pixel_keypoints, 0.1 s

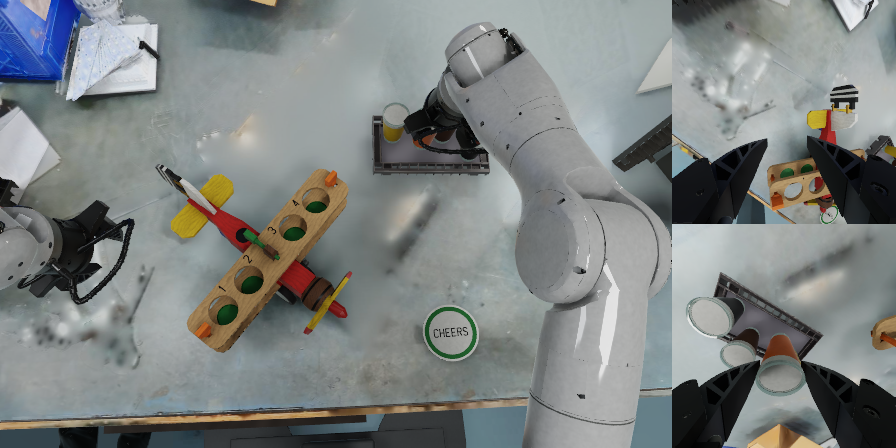R 164 -183 979, -13 12 98, -87 46 -17, 52. L -346 42 825, 10 10 99, 59 -81 2, 59. Camera 1026, 0 -34 -94

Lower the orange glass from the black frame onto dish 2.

R615309495599339492584350499 L223534500288508500254575500
